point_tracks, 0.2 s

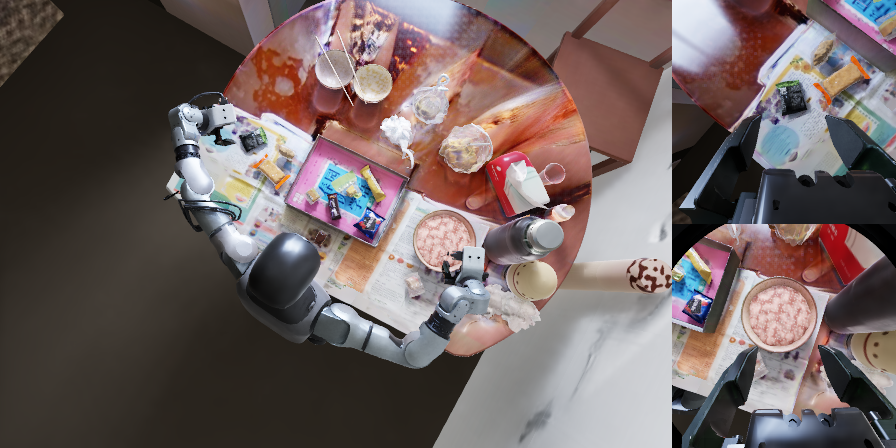R 319 106 1137, 5 -38 93, 99 12 0, 68. L -295 -265 1234, 49 -1 87, 18 98 -9, 72. Camera 1320, 0 -12 -99
0: (470.4, 288.7, 1.026)
1: (442.7, 262.8, 1.138)
2: (476.4, 267.1, 1.137)
10: (198.2, 121.1, 1.129)
11: (233.5, 145.1, 1.230)
12: (228.3, 113.6, 1.238)

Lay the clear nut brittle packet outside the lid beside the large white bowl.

0: (470.4, 288.8, 1.026)
1: (442.8, 262.8, 1.137)
2: (476.5, 267.1, 1.137)
10: (244.0, 124.3, 1.172)
11: (264.0, 155.3, 1.276)
12: (274.0, 125.6, 1.281)
